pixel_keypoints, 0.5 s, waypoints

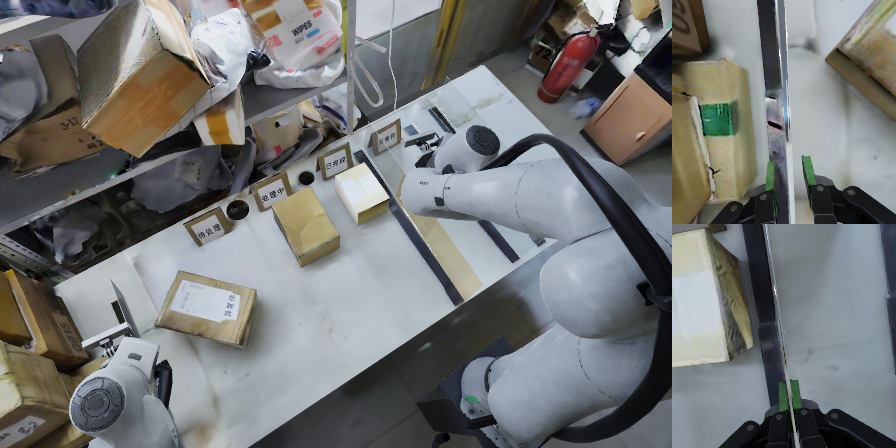R 213 -76 1126, -18 24 95, 88 -40 26, 5. L -404 333 903, -23 26 94, 82 -47 33, 26. Camera 1106, 0 -41 -91

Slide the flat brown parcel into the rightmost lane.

R601427481579454483584449482 L286648502320652501296692486
